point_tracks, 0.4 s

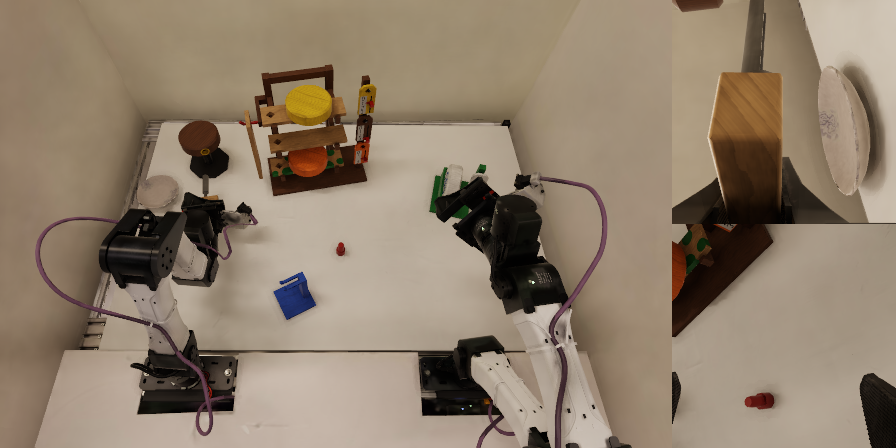R 241 -26 811, -6 -57 82, 77 50 40, 82. L -372 -66 1041, -21 -73 65, 0 67 75, 15. Camera 964, 1 -50 -86
0: (476.9, 247.9, 0.712)
1: (439.2, 197.7, 0.790)
2: (472.2, 223.9, 0.832)
10: (190.3, 232.9, 0.963)
11: (193.4, 202.9, 1.054)
12: (189.8, 193.3, 1.028)

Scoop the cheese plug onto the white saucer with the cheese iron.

0: (476.9, 247.8, 0.712)
1: (439.2, 197.6, 0.790)
2: (472.2, 223.9, 0.831)
10: (191.3, 221.1, 0.967)
11: (193.4, 185.7, 1.042)
12: (191.2, 180.6, 1.026)
